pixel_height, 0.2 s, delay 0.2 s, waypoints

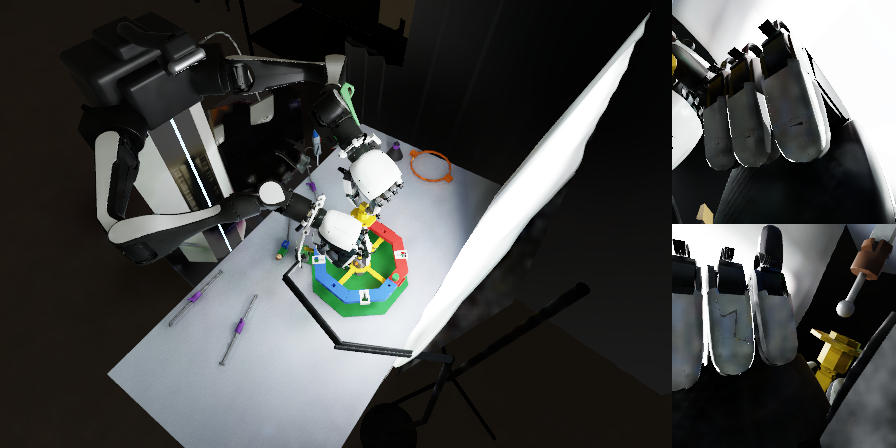R 19 792 410, 28 92 27, -92 17 37, 90, tips 35 125 70, 36 9 77, 23 74 8, 39 72 -5, 53 72 -17. L 65 697 493, -32 87 -38, 76 0 -65, 14, tips 31 -93 69, 31 -52 72, 20 -74 9, 32 -73 -5, 47 -73 -20. Camera 1024, 0 84 54, 100 0 0

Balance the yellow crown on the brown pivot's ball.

R344257232499500501505t500498500i500502500 L365212322500501501486t500500500r500500500
